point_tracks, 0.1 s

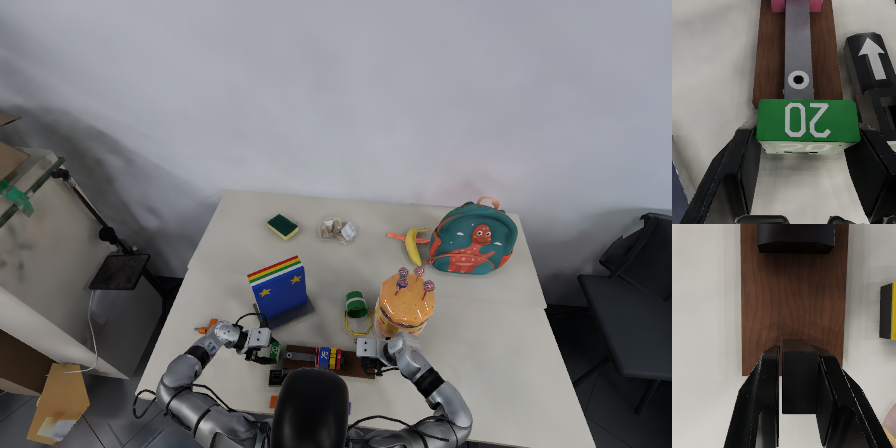R 98 395 976, -44 54 71, 9 -76 64, 14. L -176 371 986, 75 48 46, -10 76 -64, 45. Camera 1030, 3 -64 -77
0: (394.3, 351.2, 0.891)
1: (370.2, 369.1, 0.965)
2: (370.6, 356.9, 0.987)
10: (238.2, 339.2, 0.931)
11: (272.4, 364.5, 0.965)
12: (277.2, 341.9, 1.007)

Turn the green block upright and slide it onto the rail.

0: (394.3, 351.2, 0.890)
1: (370.3, 366.6, 0.970)
2: (370.5, 359.4, 0.982)
10: (240.2, 338.7, 0.931)
11: (276.0, 356.0, 0.979)
12: (277.5, 349.1, 0.992)
